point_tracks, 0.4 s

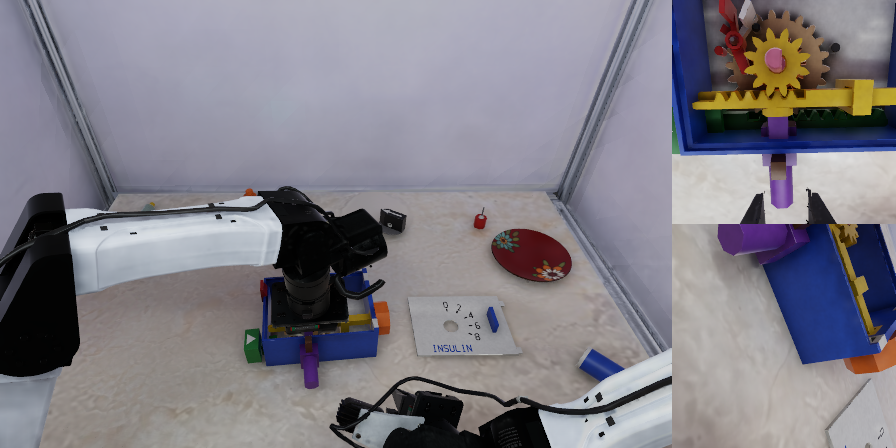R 84 248 606, -33 -9 94, 29 -96 2, 24. L -38 156 666, -2 59 81, 100 -7 7, 22. Camera 665, 0 -77 -64
0: (446.4, 454.9, 0.493)
1: (392.3, 419.7, 0.605)
2: (401.6, 388.9, 0.606)
10: (307.9, 289.7, 0.569)
11: (324.4, 325.6, 0.668)
12: (296.9, 328.0, 0.665)

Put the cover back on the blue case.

0: (488.0, 435.1, 0.489)
1: (432.6, 409.4, 0.604)
2: (448.5, 381.1, 0.609)
10: (314.2, 304.0, 0.541)
11: (338.4, 342.1, 0.635)
12: (305.5, 337.5, 0.642)
